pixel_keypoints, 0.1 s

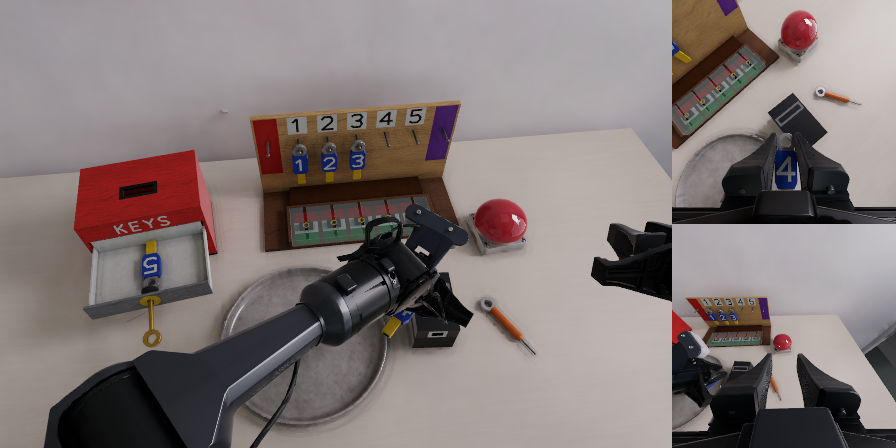R 315 11 484, -6 -37 93, 100 -5 5, 32. L 117 92 659, 28 21 94, 80 48 -34, 24. Camera 698, 0 -61 -79

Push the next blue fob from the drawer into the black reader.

R879604500773518500825514500 L624648464640665467628650458
